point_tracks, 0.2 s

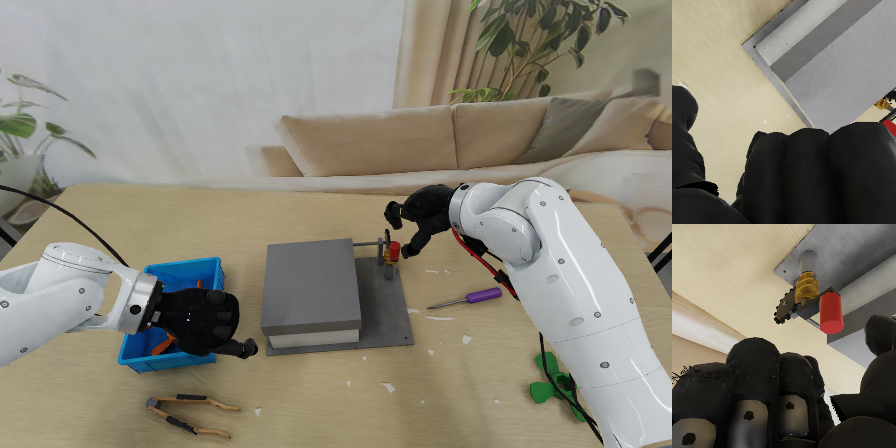R 133 23 683, -37 68 63, 17 72 -67, 44, tips -26 -102 224, -18 -168 200, -1 -115 125, 6 -114 112, 16 -123 109. L -180 190 603, 5 67 74, 99 -12 4, 54, tips -23 112 210, -6 176 200, 0 121 121, 2 119 99, 18 123 95. Camera 721, -5 -67 -74
0: (442.9, 188.9, 0.607)
1: (402.1, 223.7, 0.705)
2: (412.4, 249.2, 0.661)
3: (-0.026, -0.102, 0.224)
4: (-0.018, -0.168, 0.200)
5: (-0.001, -0.115, 0.125)
6: (0.006, -0.114, 0.112)
7: (0.016, -0.123, 0.109)
10: (204.1, 301.3, 0.514)
11: (249.6, 335.6, 0.604)
12: (204.8, 341.5, 0.601)
13: (-0.023, 0.112, 0.210)
14: (-0.006, 0.176, 0.200)
15: (0.000, 0.121, 0.121)
16: (0.002, 0.119, 0.099)
17: (0.018, 0.123, 0.095)

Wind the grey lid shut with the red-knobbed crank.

0: (464.2, 190.1, 0.586)
1: (418.7, 223.9, 0.687)
2: (432.3, 254.8, 0.637)
3: (-0.030, -0.098, 0.224)
4: (-0.021, -0.171, 0.201)
10: (204.2, 301.4, 0.514)
11: (250.5, 335.6, 0.604)
12: (203.9, 341.7, 0.601)
